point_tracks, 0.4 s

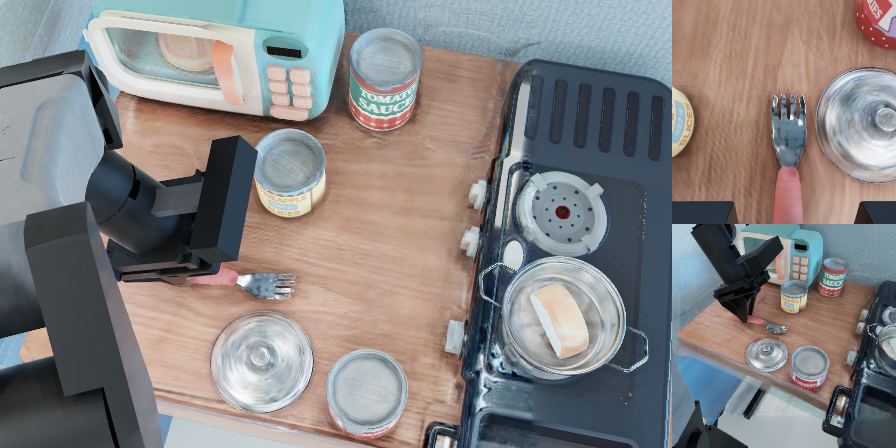R -141 40 767, 48 42 77, -13 90 -41, 18. Camera 747, 0 -38 -92
0: (85.6, 211.2, 0.674)
1: (183.9, 248.9, 0.774)
2: (175.5, 287.8, 0.759)

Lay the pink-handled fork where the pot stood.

0: (88.1, 205.8, 0.682)
1: (184.8, 249.4, 0.779)
2: (179.7, 273.1, 0.770)
